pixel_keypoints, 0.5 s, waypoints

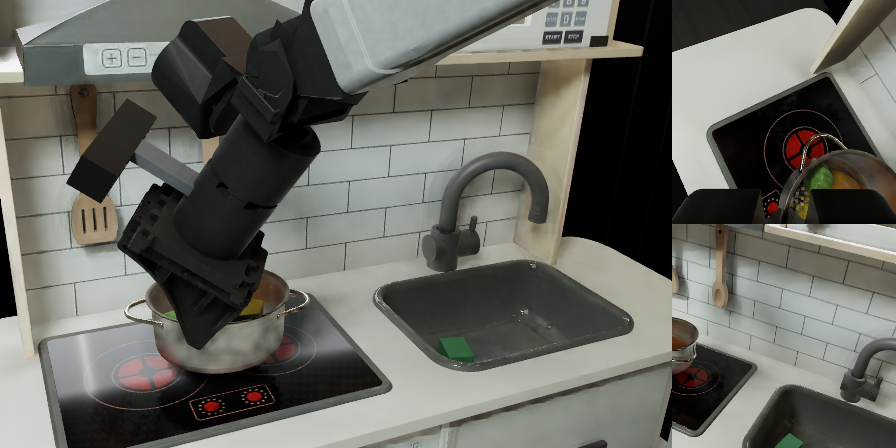R -107 87 595, -57 67 48, 8 -53 84, 5. Camera 384, 4 -92 -38

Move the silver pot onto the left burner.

R368531481288681494296656487
